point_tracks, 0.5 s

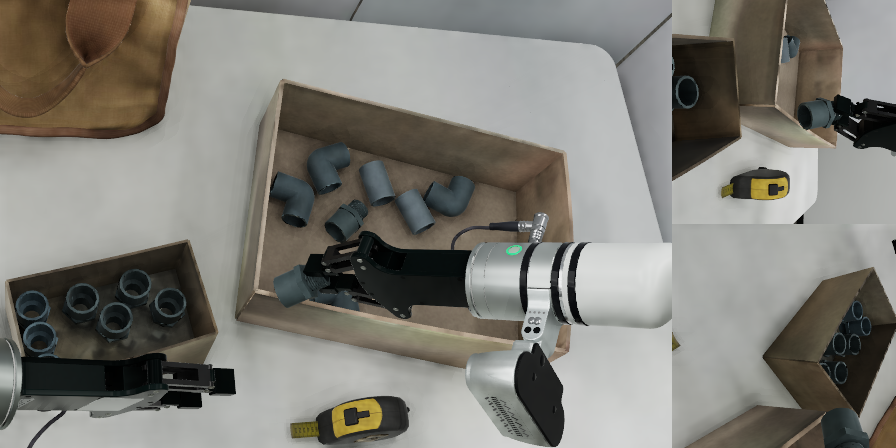R -6 41 783, -82 0 57, -46 -59 -67, 19. L -98 117 675, 77 13 63, 63 -34 -70, 38. Camera 855, 29 -37 -88
0: (458.9, 278.9, 0.715)
1: (339.1, 287.1, 0.796)
2: (317.0, 260.5, 0.770)
10: (34.4, 384.3, 0.600)
11: (220.1, 379.4, 0.655)
12: (176.8, 397.8, 0.695)

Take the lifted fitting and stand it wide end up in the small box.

0: (459.6, 350.8, 0.734)
1: (305.6, 362.9, 0.745)
2: (304.9, 338.1, 0.743)
10: (34.5, 384.1, 0.600)
11: (220.2, 379.3, 0.655)
12: (176.7, 397.8, 0.696)
